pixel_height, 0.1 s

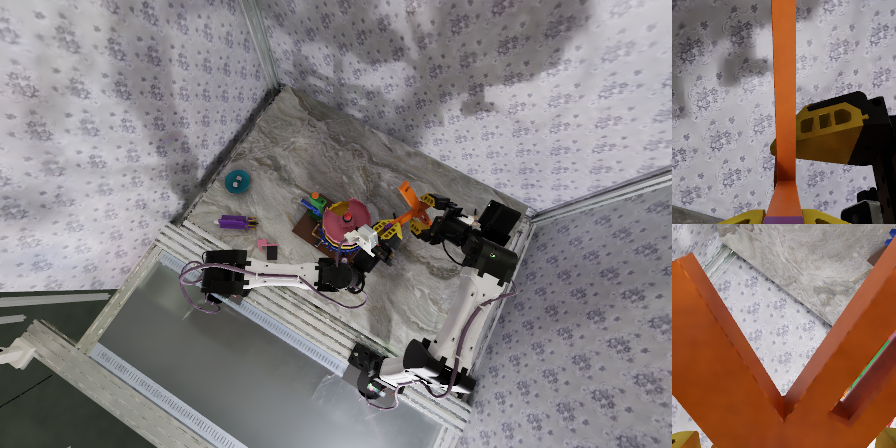R 218 646 187, -58 52 63, -29 59 -76, 58. L 146 623 141, 63 -21 75, 58 -51 -63, 10. Camera 942, 0 97 23, 100 0 0

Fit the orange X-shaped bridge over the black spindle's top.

R419210295500500500499 L393225318500499499490
